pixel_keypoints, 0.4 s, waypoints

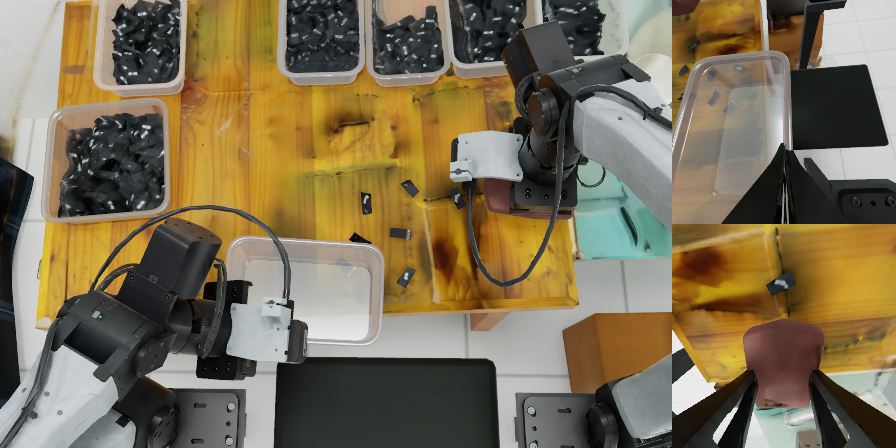R 231 -44 829, 6 27 96, 6 -96 27, 54. L -64 127 786, 66 20 73, -5 97 -22, 2. Camera 849, -6 -28 -96

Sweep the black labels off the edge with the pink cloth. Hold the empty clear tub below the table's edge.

R672353518657443519655385511 L406724469491728473490704471
